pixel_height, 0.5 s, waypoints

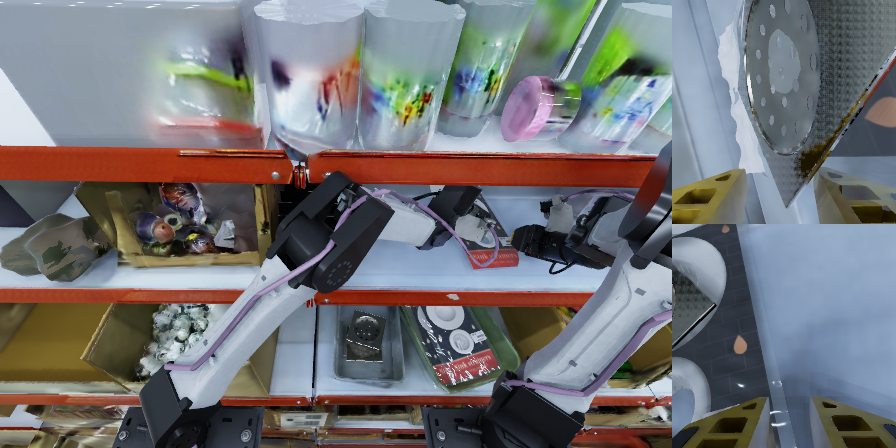R 444 541 483, -13 65 75, 96 27 -7, 20. L 277 517 557, 39 47 79, -22 88 -41, 34. Camera 874, 1 72 70, 100 -2 0

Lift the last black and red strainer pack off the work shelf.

R521240332499500500499 L448203368508502495478
